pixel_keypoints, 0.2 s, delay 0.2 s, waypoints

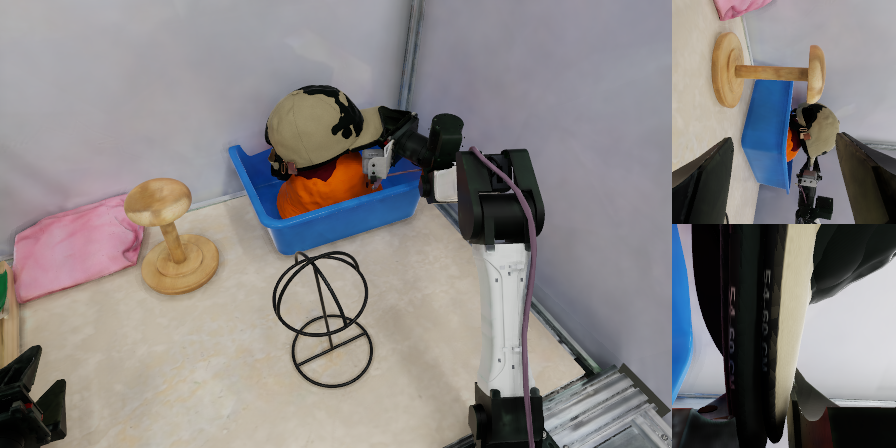R 99 -235 983, -76 -50 41, -6 -58 -81, 13. L -403 205 613, -34 -54 77, -6 -80 -59, 69. Camera 736, -1 -71 -70

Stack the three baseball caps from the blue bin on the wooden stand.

R592381500546350494546340505 L187847500190692499220755503
